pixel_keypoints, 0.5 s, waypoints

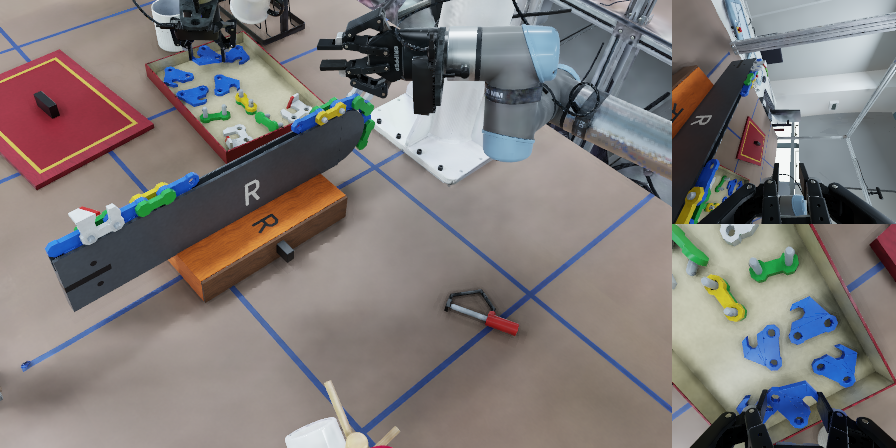R -289 -377 1456, -7 52 85, -100 -2 -7, 68. L -13 -250 958, -98 -5 19, -10 -71 -69, 30. Camera 904, 7 -66 -75

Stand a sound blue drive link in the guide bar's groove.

R366179491382244491361243493 L572248500490226500493271500
